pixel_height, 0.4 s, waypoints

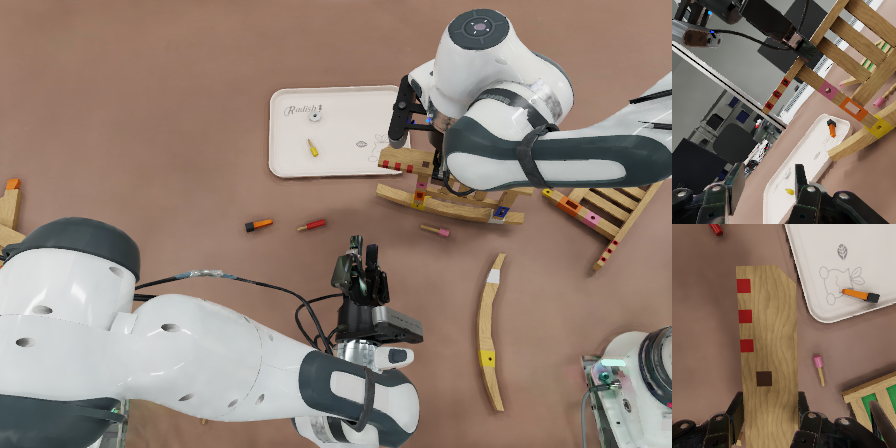R 170 853 425, 4 100 -2, 24 1 97, 43. L 29 888 287, 8 6 100, 60 79 -9, 42. Camera 1034, -2 94 35, 100 2 0

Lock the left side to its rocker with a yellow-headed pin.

R442167181500500500460 L314225120477467460501
